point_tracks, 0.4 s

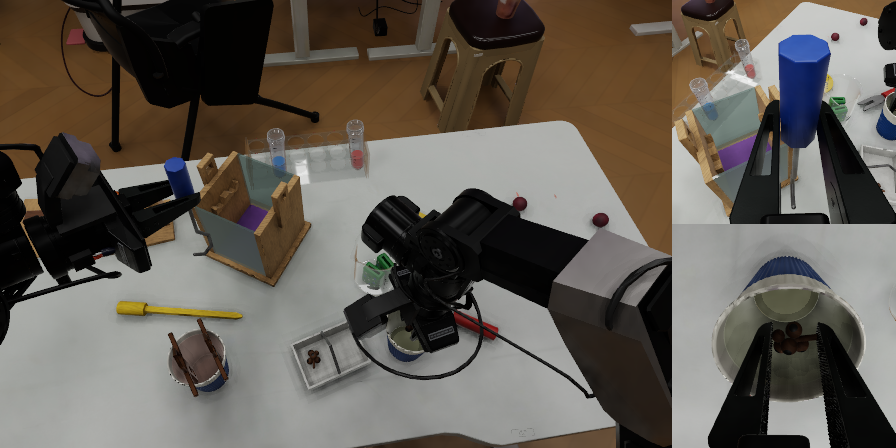R 106 144 638, -8 56 83, -35 -79 50, 26. L -166 -34 491, 77 -40 49, 62 66 -43, 20. Camera 688, 0 -55 -84
0: (432.6, 288.1, 0.539)
1: (418.0, 340.3, 0.627)
2: (403.9, 310.9, 0.650)
10: (67.1, 239.3, 0.432)
11: (193.1, 204.9, 0.483)
12: (175.8, 181.8, 0.500)

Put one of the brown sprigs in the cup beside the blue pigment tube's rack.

0: (426.9, 298.5, 0.560)
1: (416.9, 352.9, 0.644)
2: (398.9, 314.9, 0.675)
10: (67.1, 239.3, 0.432)
11: (188.6, 198.8, 0.487)
12: (179.9, 187.3, 0.496)
